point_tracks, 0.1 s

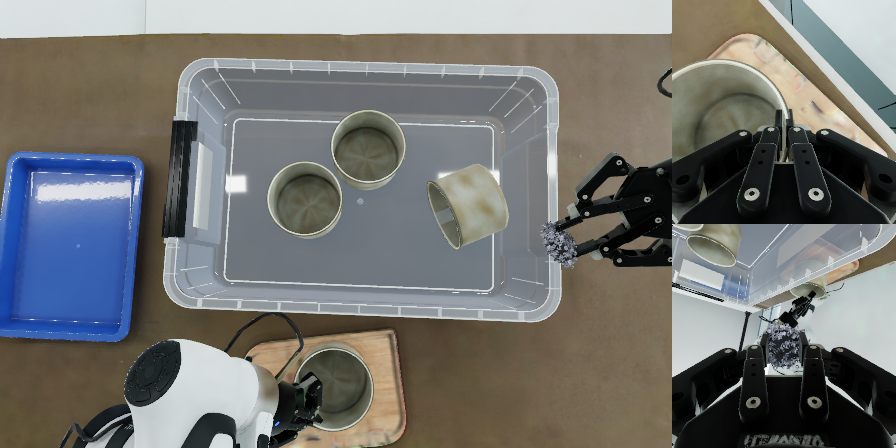R 267 19 545, -79 43 44, 51 86 8, 33. L -36 308 743, 44 46 77, -64 76 -9, 6. Camera 861, -2 -11 -99
0: (680.6, 192.6, 0.491)
1: (554.8, 220.3, 0.543)
2: (576.4, 259.4, 0.547)
10: (272.0, 406.7, 0.650)
11: (308.2, 425.3, 0.741)
12: (318.7, 412.2, 0.744)

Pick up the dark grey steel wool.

0: (680.2, 194.7, 0.492)
1: (561.3, 234.4, 0.545)
2: (569.5, 249.1, 0.546)
10: (272.4, 410.5, 0.651)
11: (312.1, 426.4, 0.742)
12: (320.1, 416.3, 0.743)
